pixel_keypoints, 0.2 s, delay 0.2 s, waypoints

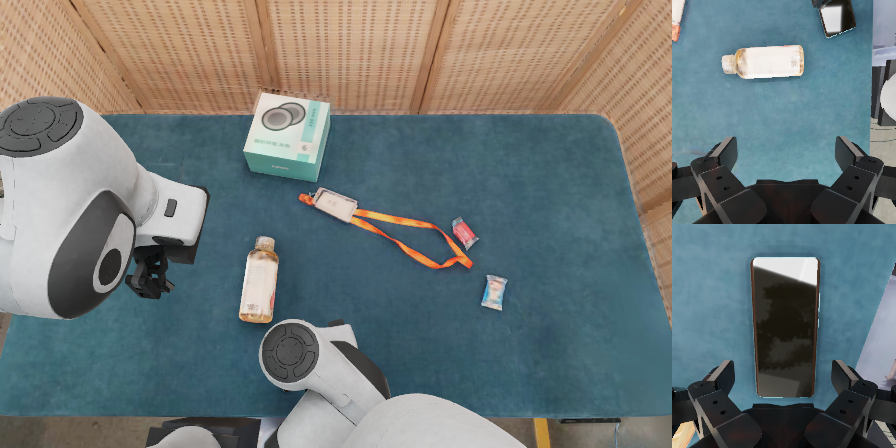R -53 264 802, 0 35 94, 24 91 -34, 85. L -241 48 631, -2 39 92, -11 92 -39, 85. Camera 908, 0 -37 -93

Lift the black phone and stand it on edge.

R467702512465667510477750509
